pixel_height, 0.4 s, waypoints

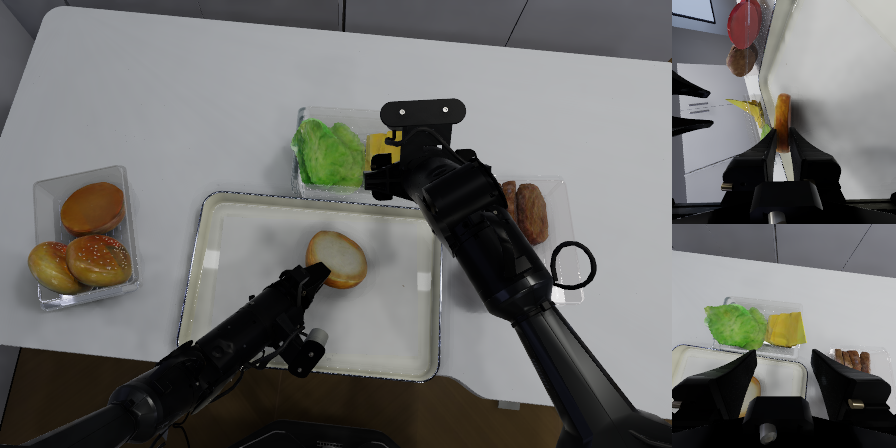R 107 596 283, -3 84 55, 100 -1 6, 72. L -19 698 163, 61 48 63, -34 88 -34, 16. Camera 759, 1 95 33, 100 -1 0

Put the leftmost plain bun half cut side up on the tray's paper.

R415167163500500500499 L318280056499500501499
